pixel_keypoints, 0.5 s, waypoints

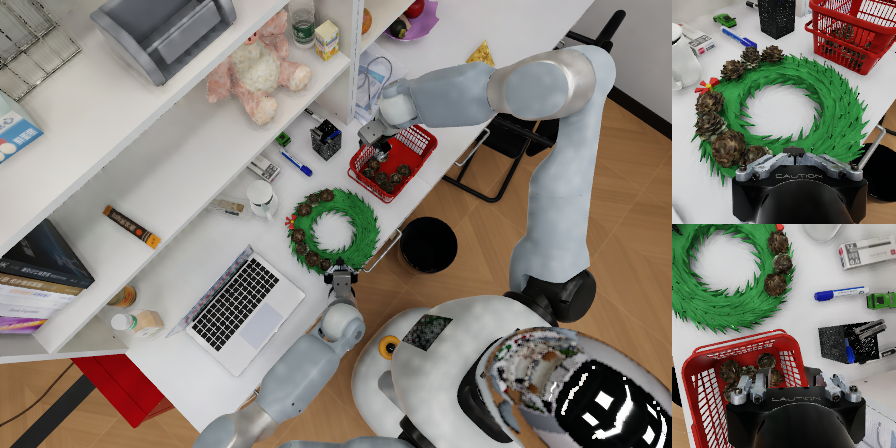R 87 -204 1162, -19 20 96, -62 -79 4, 46. L 11 102 1205, -2 -45 89, 100 -3 0, 0. Camera 1227, 0 -27 -96

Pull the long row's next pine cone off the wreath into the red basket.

R497415513500456505488424517
